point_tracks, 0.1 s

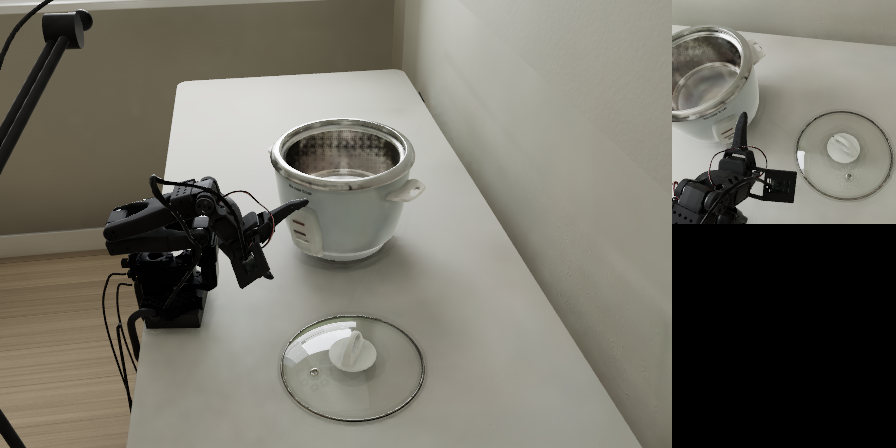R -87 63 969, 54 70 47, -82 56 10, 116. Camera 661, 0 -83 -56
0: (226.8, 209.0, 0.912)
1: (314.6, 240.9, 0.962)
2: (239.9, 292.1, 0.976)

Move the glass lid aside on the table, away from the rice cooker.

0: (232.8, 206.2, 0.904)
1: (307.7, 250.1, 0.956)
2: (252.6, 283.7, 0.965)
